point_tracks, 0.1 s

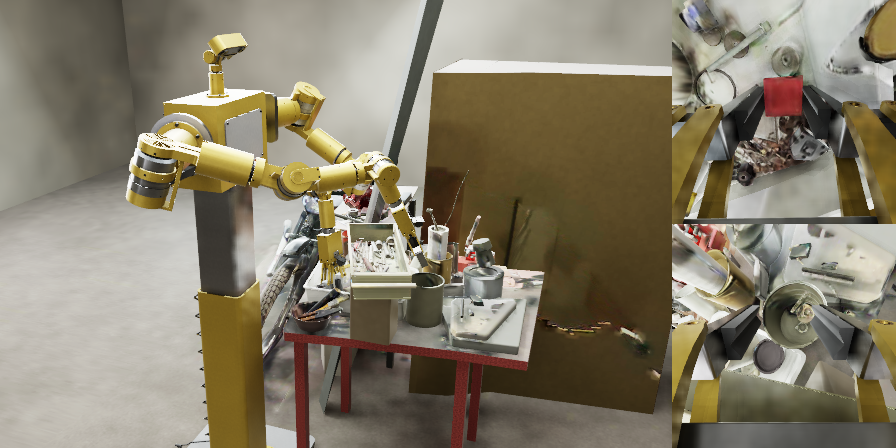R 262 101 1945, 41 72 56, 14 56 -82, 54. L -1 245 2120, 10 97 22, -55 24 -80, 38. Camera 985, 0 -94 -34
0: (407.7, 229.1, 1.878)
1: (418.2, 249.8, 1.975)
2: (424.2, 264.3, 1.915)
10: (332.0, 263.0, 2.093)
11: (330.7, 300.3, 2.097)
12: (340.3, 294.5, 2.143)

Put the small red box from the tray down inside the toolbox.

0: (407.7, 229.1, 1.878)
1: (418.1, 249.7, 1.976)
2: (424.3, 264.5, 1.914)
10: (331.9, 263.0, 2.093)
11: (331.6, 299.7, 2.101)
12: (339.4, 295.0, 2.139)
